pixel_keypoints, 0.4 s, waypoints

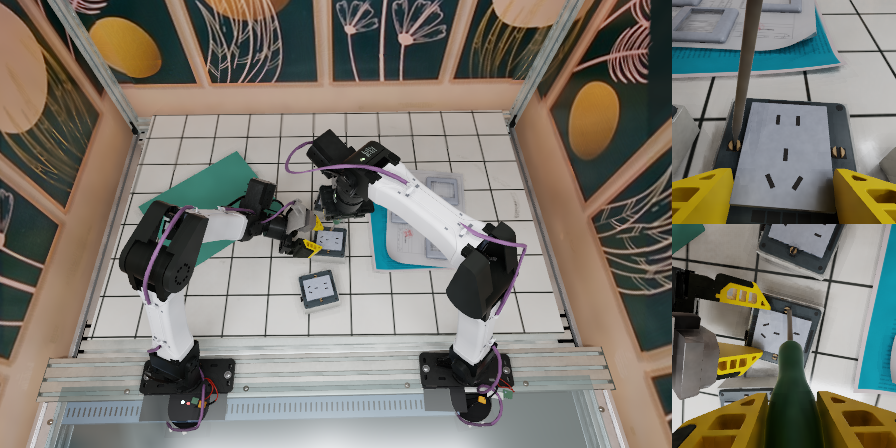R 9 -27 868, -14 26 96, 98 -12 18, 24. L -45 34 993, 90 24 36, -4 87 -49, 51. Camera 933, 0 -49 -87

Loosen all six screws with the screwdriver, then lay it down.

R516455515502490512510484509 L434510509478546516479513515
